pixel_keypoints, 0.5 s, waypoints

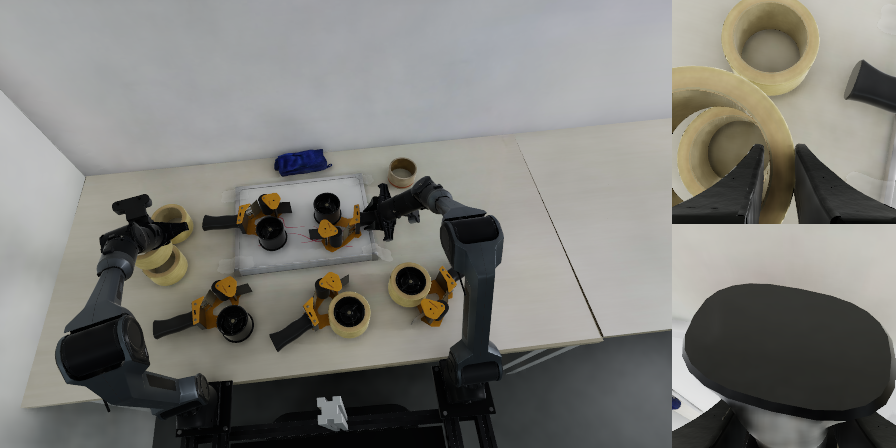R 96 -13 1115, -58 29 76, 5 95 -32, 46. L -435 30 959, -14 4 99, 95 -28 14, 17. Camera 1001, -2 -50 -87

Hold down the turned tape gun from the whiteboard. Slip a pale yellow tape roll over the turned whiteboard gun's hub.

R562473500533489494533499507 L318501508340502506332504509
